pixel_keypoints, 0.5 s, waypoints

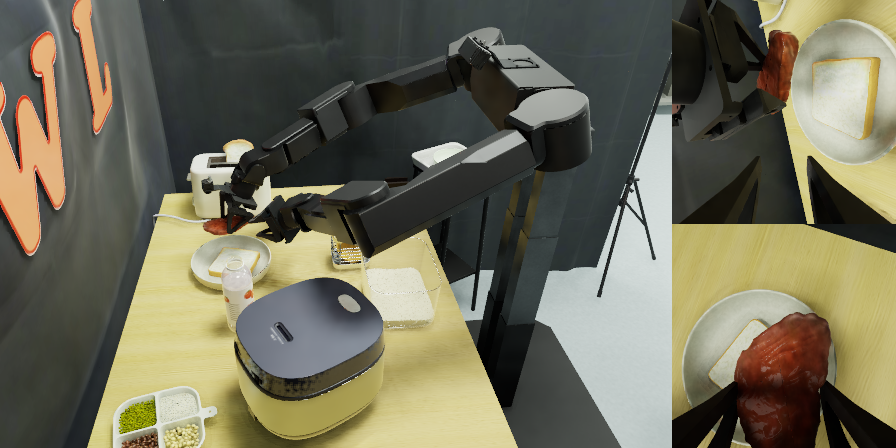R -279 -2 1419, -44 83 34, -40 -52 76, 60. L -193 7 1341, -82 22 52, 45 82 36, 35. Camera 922, 0 -83 -56

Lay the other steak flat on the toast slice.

R411467488397538492390515488 L464442390427479397413445392
